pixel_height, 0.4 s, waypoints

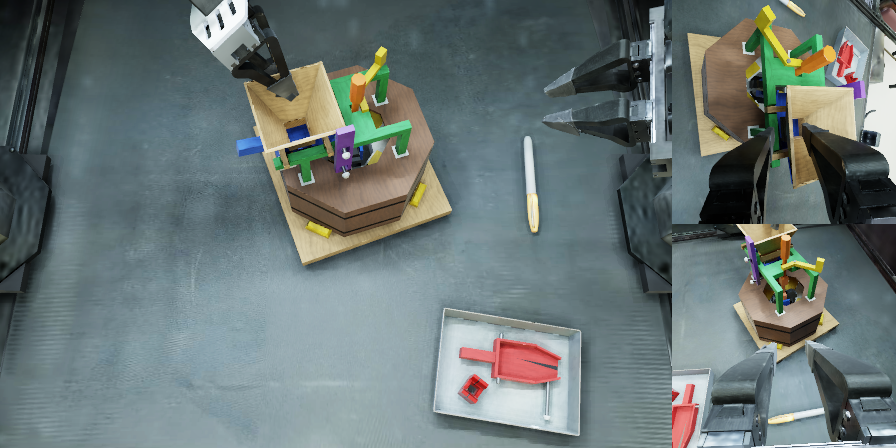R 207 485 288, -86 49 15, 18 1 98, 25. L -57 521 337, 61 75 -26, 26 -49 -83, 24. Camera 722, 0 94 33, 100 0 0

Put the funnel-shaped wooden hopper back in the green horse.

R552105233500500499501 L242054237500499500501
